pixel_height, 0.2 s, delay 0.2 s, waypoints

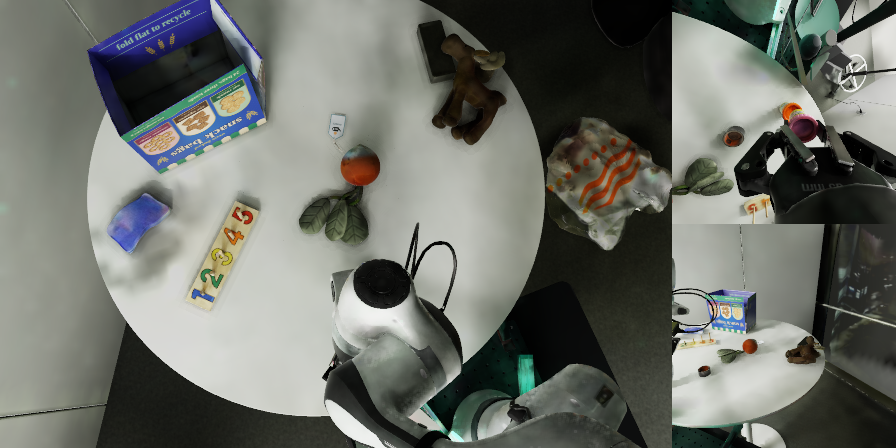R 17 1070 19, -10 96 -25, -56 -27 -78, 51. Camera 1188, 0 97 23, 100 0 0

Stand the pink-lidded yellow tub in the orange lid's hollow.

R349363113499500499460
